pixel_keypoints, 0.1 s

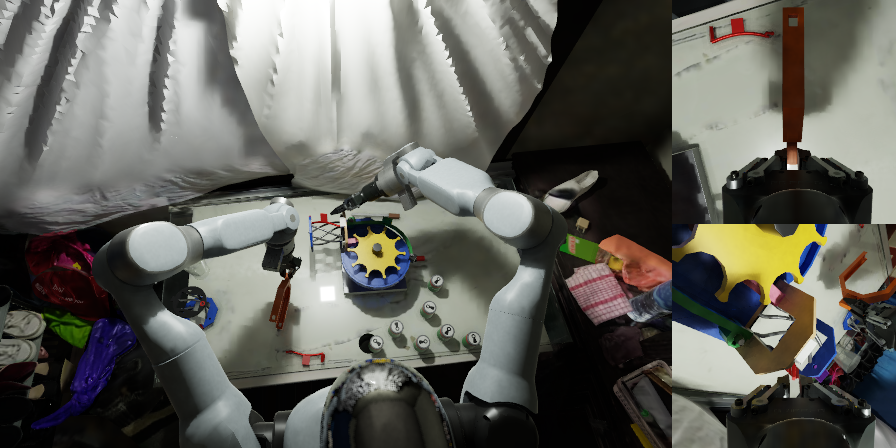R -5 -34 1172, -73 39 56, -48 29 -83, 11. L -142 160 1175, -1 56 83, -98 -16 10, 12. Camera 1230, 0 -46 -89

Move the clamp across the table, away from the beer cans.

R530457500500482497497485503 L448550503448577503455581503
